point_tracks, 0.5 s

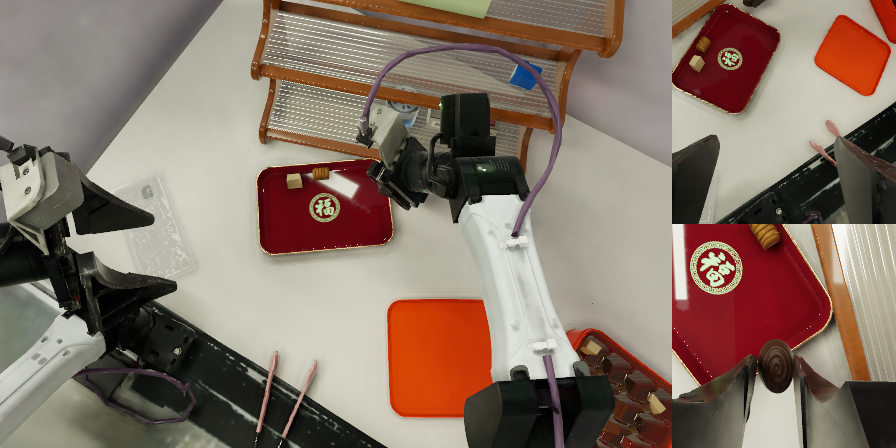R 84 -70 706, -59 -15 80, 48 -86 19, 26. L -193 27 451, 84 -19 51, 46 76 -46, 86. Camera 761, 0 -27 -96
0: (444.5, 187.4, 0.610)
1: (380.4, 193.1, 0.702)
2: (393.4, 169.4, 0.710)
10: (12.5, 279.7, 0.390)
11: (166.2, 291.9, 0.427)
12: (139.7, 212.2, 0.476)

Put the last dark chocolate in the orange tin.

0: (479.0, 222.8, 0.570)
1: (413.3, 217.7, 0.669)
2: (427.5, 197.8, 0.675)
10: (12.6, 279.7, 0.390)
11: (166.3, 292.0, 0.427)
12: (139.8, 212.2, 0.476)
